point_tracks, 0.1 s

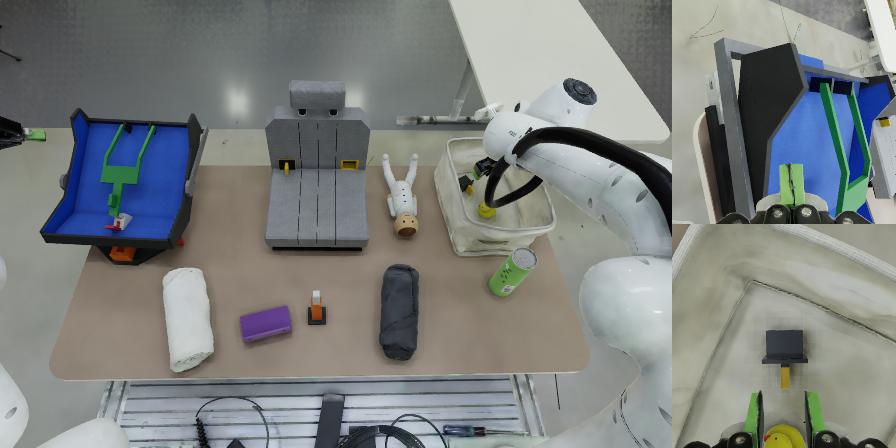R 382 -136 1041, -19 30 94, 87 -40 30, 29. L -700 -209 937, 75 -10 66, 62 -25 -74, 0. Camera 897, 3 -55 -83
0: (509.3, 150.6, 0.928)
1: (474.9, 175.5, 1.034)
2: (489.1, 168.8, 1.048)
10: (-30.4, 132.6, 0.858)
11: (38.8, 133.3, 0.930)
12: (38.2, 136.8, 0.945)

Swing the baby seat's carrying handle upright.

0: (512.8, 146.1, 0.908)
1: (475.6, 172.3, 1.012)
2: (493.7, 164.1, 1.029)
10: (-26.6, 135.5, 0.873)
11: (40.9, 133.5, 0.943)
12: (40.5, 137.3, 0.958)
